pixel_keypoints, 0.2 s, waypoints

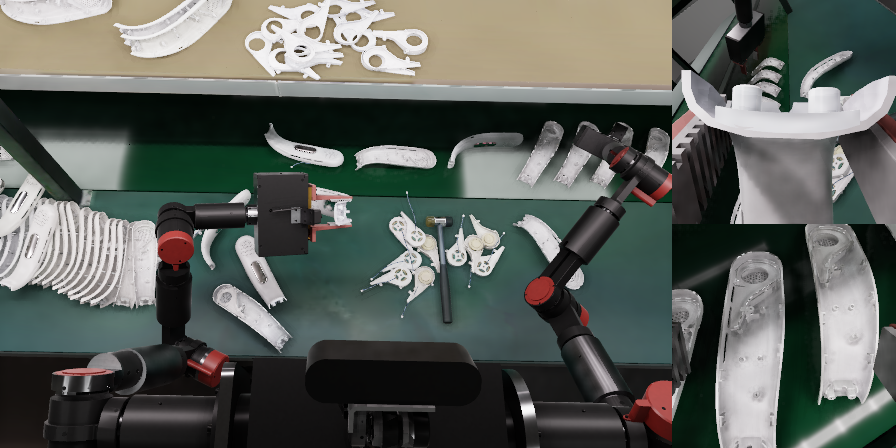R 611 -181 1255, 33 -23 92, 85 49 -18, 69. L 14 -23 986, 95 -4 29, -1 98 18, 41. Camera 1202, 1 -38 -92

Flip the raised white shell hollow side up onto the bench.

R761385503732360501770391507 L442485500507489497507472504
